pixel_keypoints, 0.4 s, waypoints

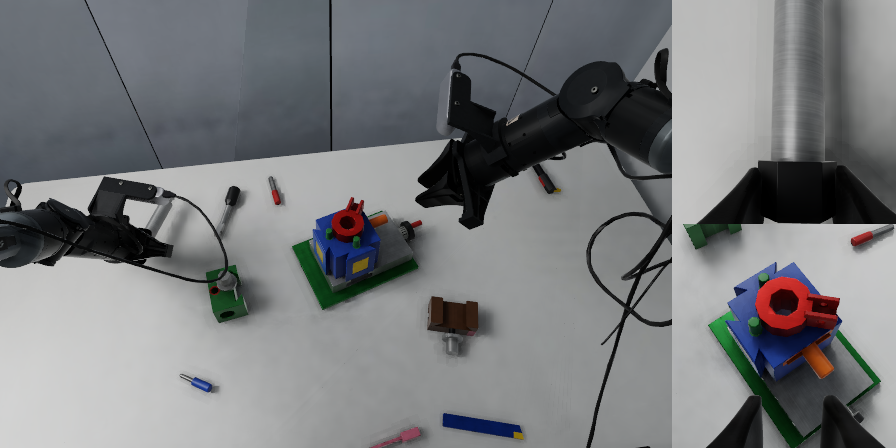R 121 -46 614, -62 33 72, 19 -82 54, 26. L -324 35 781, 9 12 99, 98 17 -11, 32. Camera 710, 0 -55 -83

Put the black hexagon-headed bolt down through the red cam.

R671388500590471498593426502 L263516491312528495301525490
